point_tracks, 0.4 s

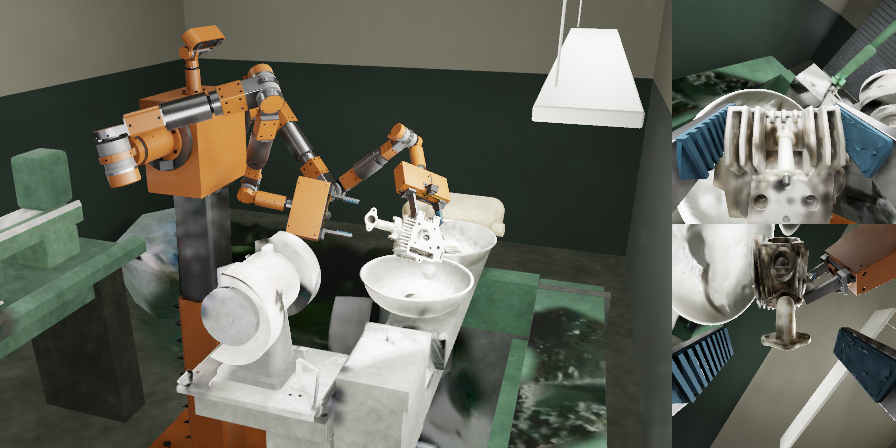R 39 -16 1850, 98 21 -4, 21 -96 17, 85. L 251 -21 1899, 4 77 -63, -86 -29 -42, 74. Camera 880, 0 -94 -34
0: (306.7, 208.6, 1.854)
1: (346.3, 236.9, 1.841)
2: (354.6, 199.3, 1.858)
10: (421.8, 184.2, 1.975)
11: (413.2, 211.3, 1.880)
12: (440.9, 221.4, 1.919)

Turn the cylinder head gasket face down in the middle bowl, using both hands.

0: (326.7, 213.2, 1.853)
1: (367.5, 239.9, 1.839)
2: (374.0, 202.3, 1.859)
10: (421.8, 184.2, 1.975)
11: (419.4, 213.5, 1.888)
12: (434.9, 219.2, 1.910)
